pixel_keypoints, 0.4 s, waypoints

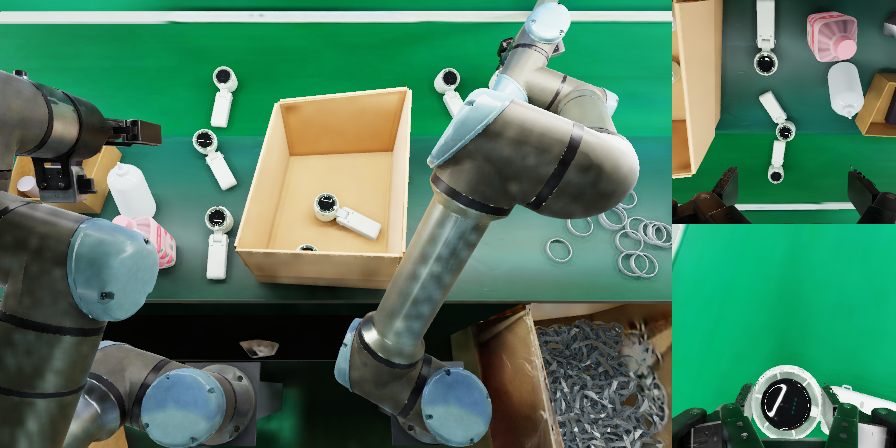R 450 -388 1077, 15 -1 99, 27 96 -3, 58. L -318 -128 606, -3 -11 99, -100 1 -3, 87. Camera 920, 0 -38 -93

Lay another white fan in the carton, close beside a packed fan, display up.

R682255494666271494671290495
